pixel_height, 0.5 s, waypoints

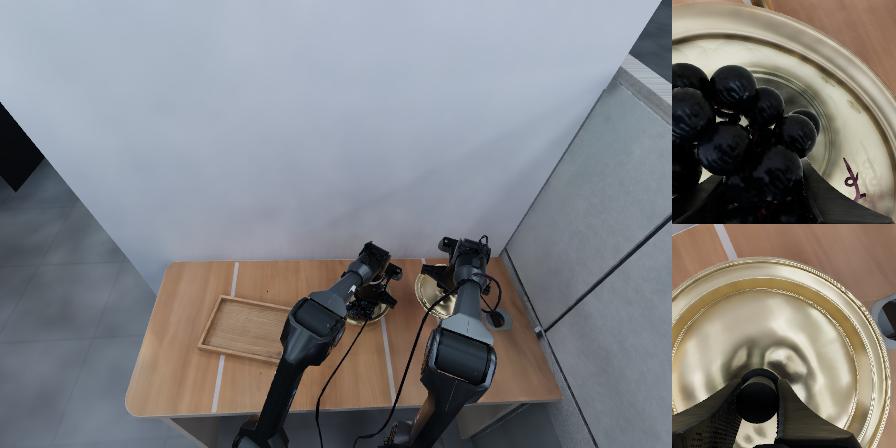R 319 801 483, 9 97 22, 93 0 -37, 22. L 113 908 497, 0 100 1, 85 1 -53, 33. Camera 952, 2 75 66, 100 -3 0

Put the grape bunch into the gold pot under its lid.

R448288151500500500478 L366304033498500502467
